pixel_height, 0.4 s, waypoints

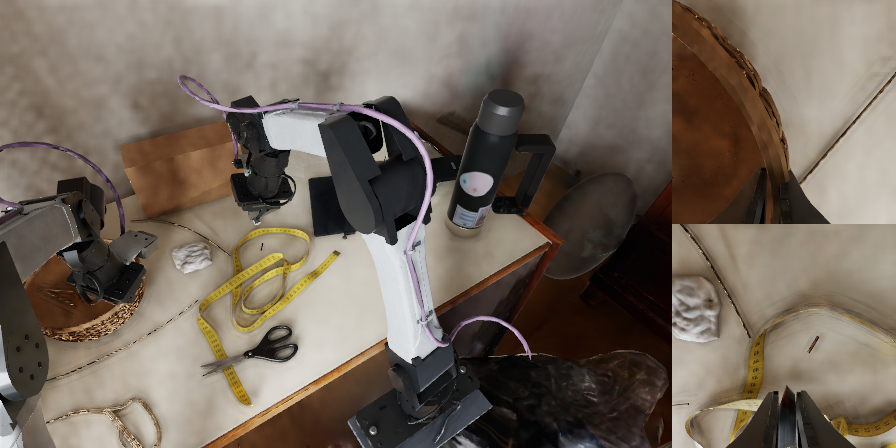R -155 600 576, -30 95 11, 89 23 39, 9. L -363 636 409, -2 99 16, 95 7 -31, 7. Camera 712, 0 74 67, 100 -1 0

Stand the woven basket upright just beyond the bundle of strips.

R250213125466526510491 L100312115504499501494
